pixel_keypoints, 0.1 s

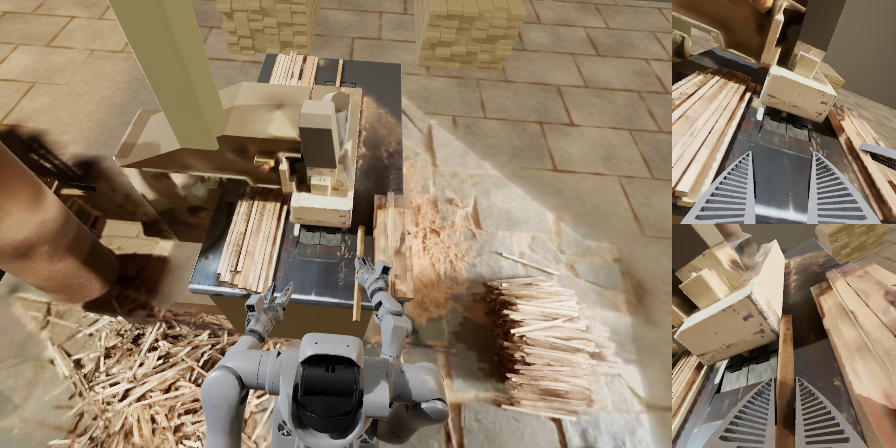R 104 146 1446, -21 -44 88, 88 31 37, 21. L -199 232 1292, 24 -51 83, 94 -11 -34, 66. Camera 1426, 2 -53 -85

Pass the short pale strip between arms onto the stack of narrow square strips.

R528581495517553494522556493 L436627507458593506441596507
